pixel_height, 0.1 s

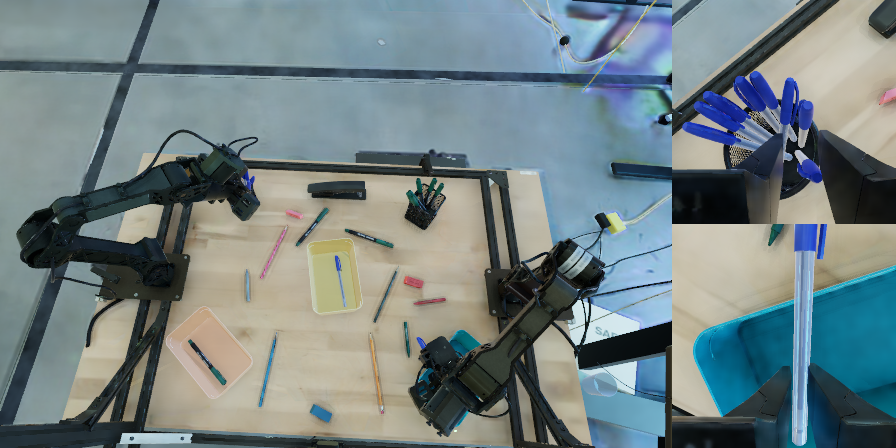R 249 944 57, -1 100 6, 88 -2 47, 7. L -239 883 516, 26 82 51, 74 18 -65, 18. Camera 1039, 1 91 42, 100 -1 0

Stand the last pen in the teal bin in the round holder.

R444381096501468499493 L238185164500500500508
